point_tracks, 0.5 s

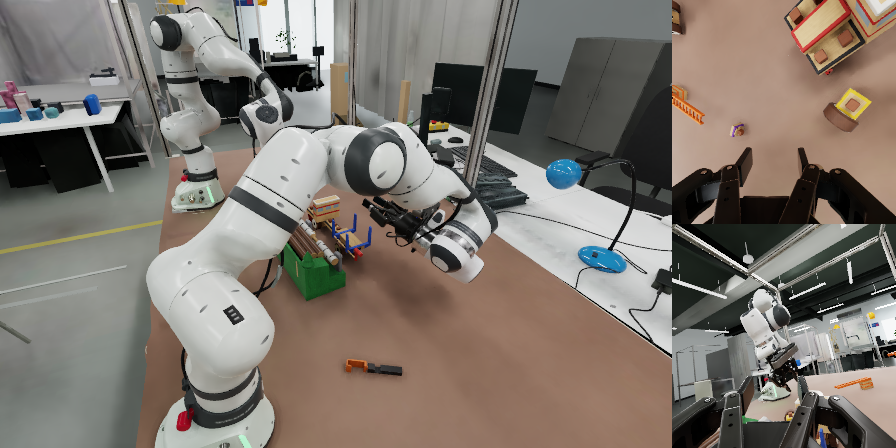R 108 -69 1005, -72 -56 41, 62 -25 75, 56. L -207 -143 1295, 1 54 84, -7 84 -54, 56. Camera 716, 0 -85 -53
0: (403.9, 223.5, 0.956)
1: (364.9, 203.8, 0.977)
2: (378.4, 198.7, 1.033)
10: (277.8, 166.0, 1.194)
11: (281.1, 194.9, 1.275)
12: (284.2, 179.7, 1.315)

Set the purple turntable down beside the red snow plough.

0: (400.7, 209.0, 0.943)
1: (359.9, 193.0, 0.971)
2: (374.0, 188.3, 1.027)
10: (276.9, 166.7, 1.221)
11: (278.2, 191.7, 1.315)
12: (288.2, 177.4, 1.342)
